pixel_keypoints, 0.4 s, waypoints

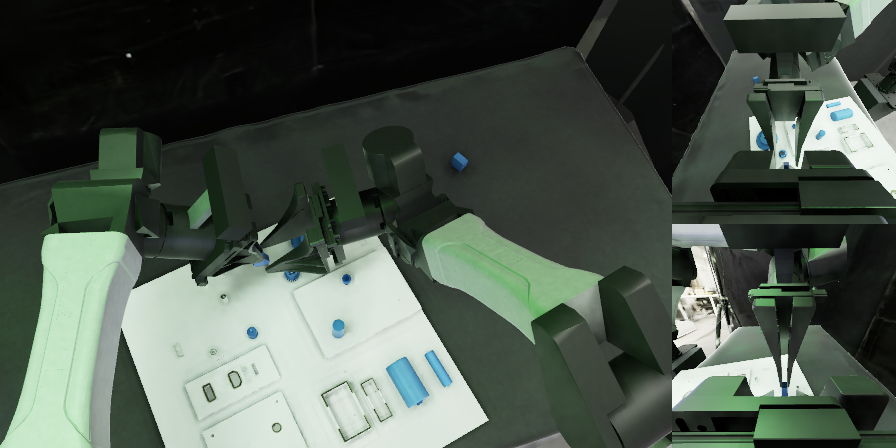R -81 41 710, -96 28 1, -25 -88 41, 32. L -103 39 693, 75 9 65, 25 88 -40, 6. Camera 772, 1 -43 -90

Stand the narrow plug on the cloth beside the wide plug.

R526510502440573503433524501 L326539500420558501416535499
